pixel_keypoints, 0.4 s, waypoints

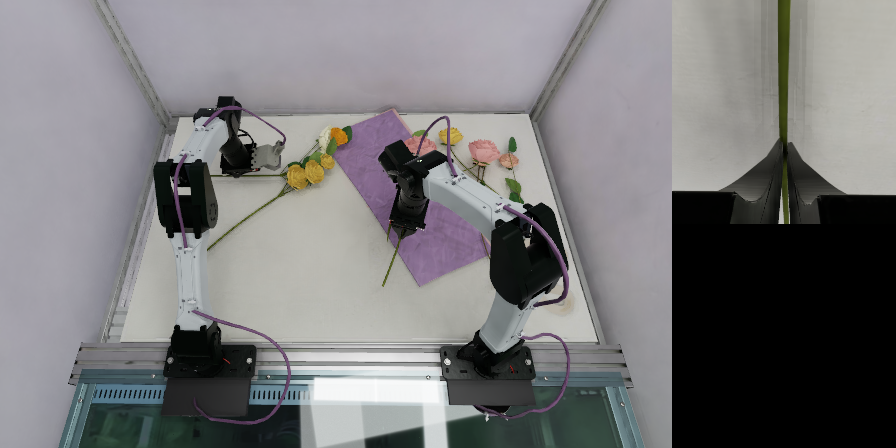R 158 20 963, 5 33 94, -95 -27 15, 4. L -276 -140 1135, 15 37 92, 1 93 -37, 4. Camera 950, -2 -49 -87

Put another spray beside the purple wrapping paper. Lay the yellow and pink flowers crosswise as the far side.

R571484494571510495564507495 L385400515404436514405429511
